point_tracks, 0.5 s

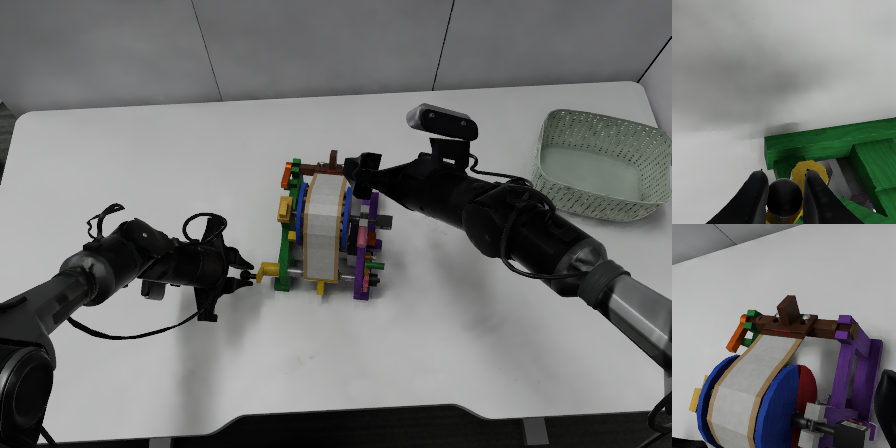R 64 -67 730, -46 -28 84, 86 9 50, 99. L -140 77 842, 47 20 86, 5 -98 20, 16. Camera 861, -2 -43 -90
0: (442.0, 194.0, 0.629)
1: (345.8, 166.0, 0.701)
2: (420.9, 178.6, 0.760)
10: (186.3, 263.7, 0.739)
11: (243.5, 263.3, 0.846)
12: (241.5, 287.1, 0.838)

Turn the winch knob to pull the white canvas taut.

0: (442.0, 193.9, 0.629)
1: (345.5, 166.0, 0.700)
2: (421.3, 178.7, 0.760)
10: (186.9, 276.1, 0.749)
11: (243.4, 278.5, 0.853)
12: (242.3, 291.8, 0.850)
